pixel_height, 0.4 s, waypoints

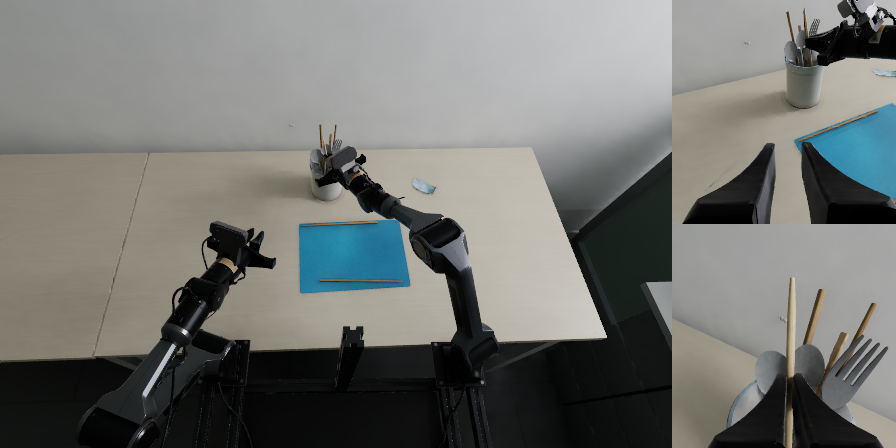R -2 866 736, -52 22 82, 84 -5 54, 4. L -175 801 436, 31 42 86, 94 0 -34, 18. Camera 1046, 2 86 51, 100 -2 0

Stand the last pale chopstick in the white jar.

R328160172501501501496 L256235246500500500501
